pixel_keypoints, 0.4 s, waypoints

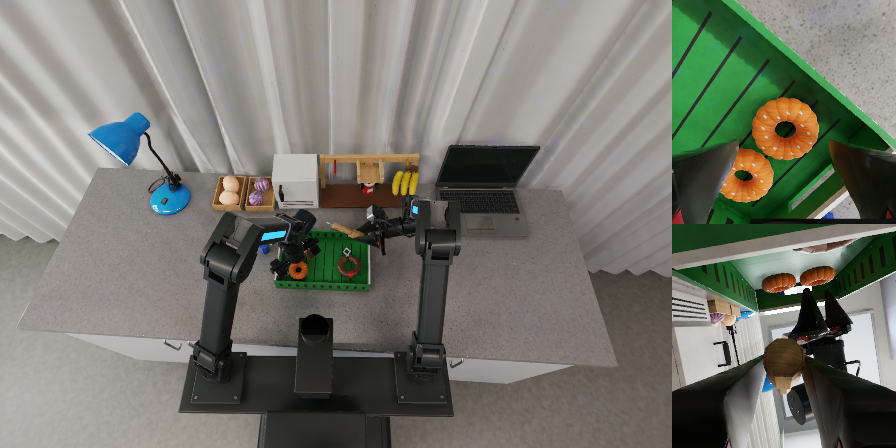R 68 35 1103, -93 20 31, -4 77 -64, 28. L -122 132 1131, 0 49 87, -80 52 -30, 77. Camera 1094, 0 -50 -86

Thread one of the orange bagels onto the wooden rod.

R559505500522513492522521508 L459544523449581519477554522
